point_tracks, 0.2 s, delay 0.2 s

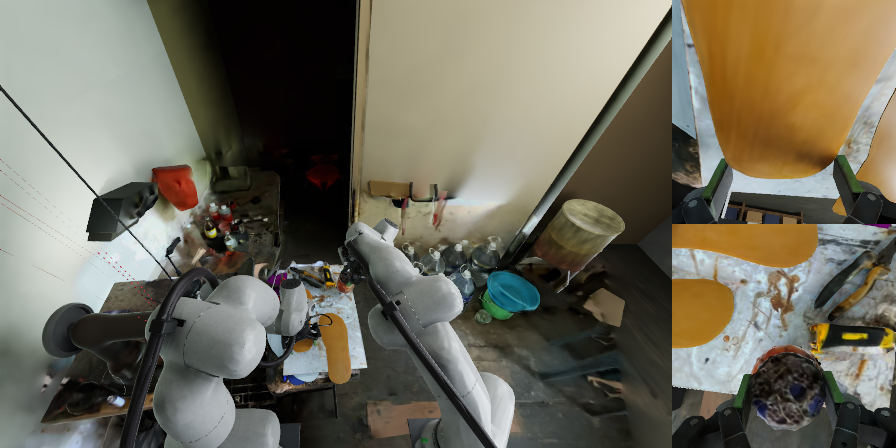R 44 241 1230, -50 71 49, -30 -67 67, 59. L -129 492 1094, 6 86 50, 94 -21 26, 84. Camera 1160, -1 -71 -71
0: (360.5, 260.7, 1.171)
1: (348.9, 285.5, 1.204)
2: (343.1, 271.1, 1.257)
10: (299.6, 327.8, 1.033)
11: (316.1, 344.0, 1.107)
12: (290.5, 352.7, 1.080)

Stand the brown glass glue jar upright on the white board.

0: (360.2, 261.2, 1.173)
1: (347.3, 282.3, 1.219)
2: (344.4, 275.2, 1.246)
10: (299.3, 324.2, 1.058)
11: (313.5, 342.2, 1.126)
12: (290.6, 348.9, 1.102)
